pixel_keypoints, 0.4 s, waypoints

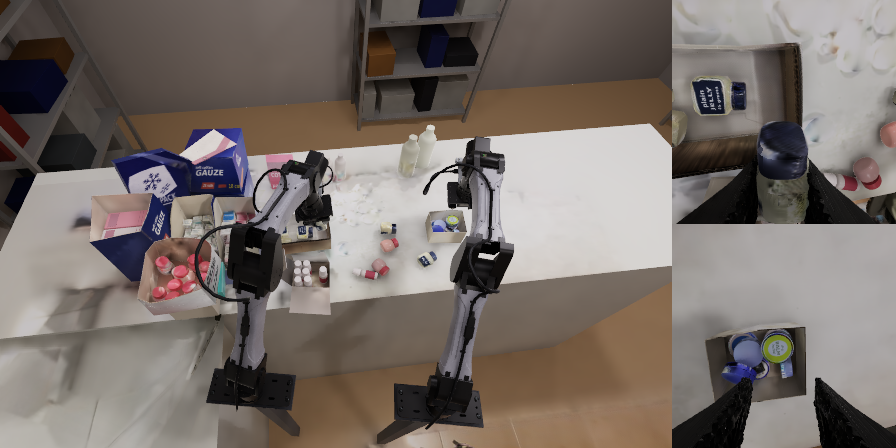R 368 -56 1053, 12 34 93, 99 2 -13, 46. L -47 -4 1042, 18 46 87, 98 -19 -10, 28. Camera 967, 1 -57 -82

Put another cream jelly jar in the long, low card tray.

R632447505613473504633473505 L473467503486499502479501500
